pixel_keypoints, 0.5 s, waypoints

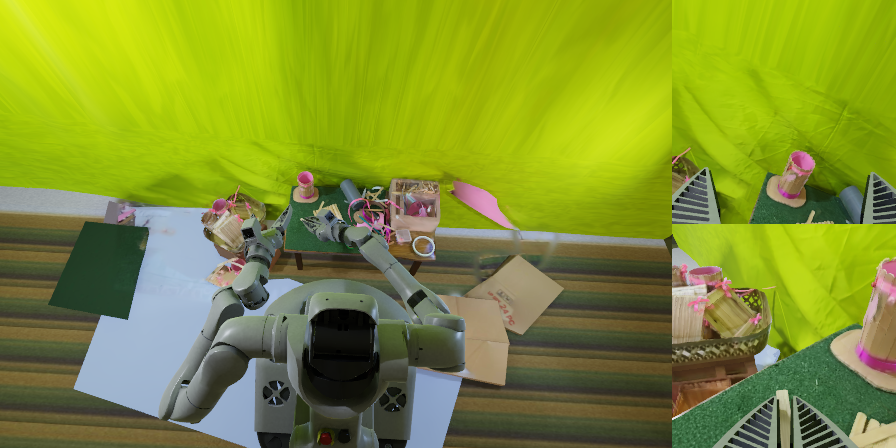R -123 -12 1512, -66 -20 73, 63 -68 38, 9. L -211 -37 1194, 3 -61 79, 95 -22 -20, 119. Camera 1366, 2 -49 -87

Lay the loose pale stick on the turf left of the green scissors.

R482523501463516502465512499
